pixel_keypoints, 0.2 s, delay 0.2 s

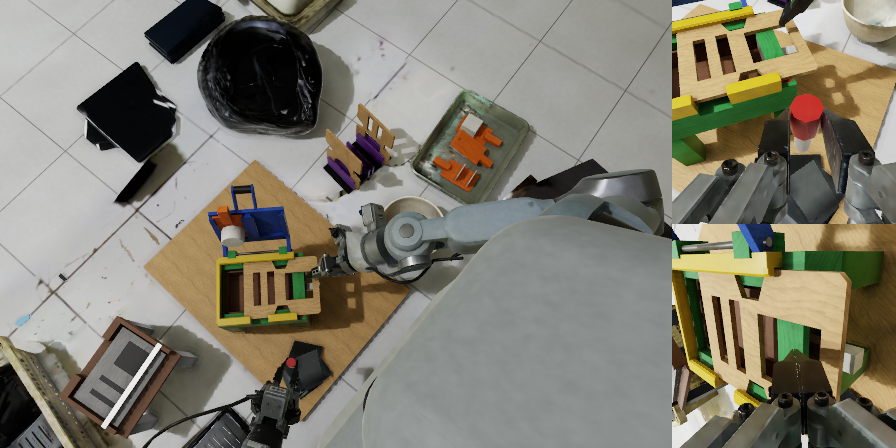R -61 119 1026, -67 33 67, 73 12 67, 0. L -89 278 900, 19 -57 80, 97 22 -8, 19. Camera 1200, 0 -31 -95

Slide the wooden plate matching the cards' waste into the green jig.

R483572486455590505463590502 L437790500461709501451706499
